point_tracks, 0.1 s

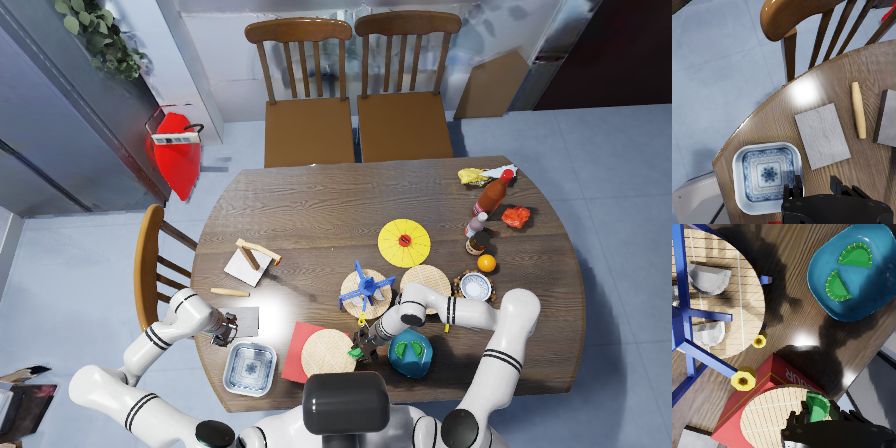R 64 359 1111, -33 56 76, 49 79 -37, 30. L -296 306 1110, 2 41 91, 28 -88 39, 42. Camera 1302, -2 -41 -91
0: (376.1, 337.1, 1.020)
1: (354.2, 343.7, 1.120)
2: (363.2, 359.7, 1.102)
10: (218.0, 325.1, 1.001)
11: (234.6, 322.1, 1.122)
12: (226.3, 343.7, 1.098)

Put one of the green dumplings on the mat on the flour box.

0: (361.2, 334.9, 1.023)
1: (342.0, 345.2, 1.119)
2: (349.8, 356.8, 1.106)
10: (217.9, 325.1, 1.001)
11: (234.6, 322.1, 1.122)
12: (226.2, 343.9, 1.098)
